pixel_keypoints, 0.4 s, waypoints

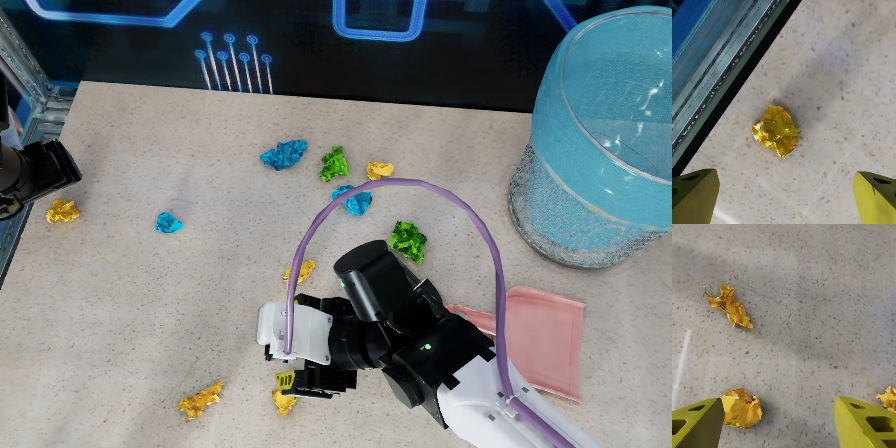R -56 150 647, -73 21 65, 5 -93 36, 55. L -414 -50 754, -18 9 98, 86 -47 20, 67. Camera 759, 1 -44 -90

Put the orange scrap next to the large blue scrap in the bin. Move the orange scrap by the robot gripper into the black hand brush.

R432668513388776497368694493 L169427503231437502174478500
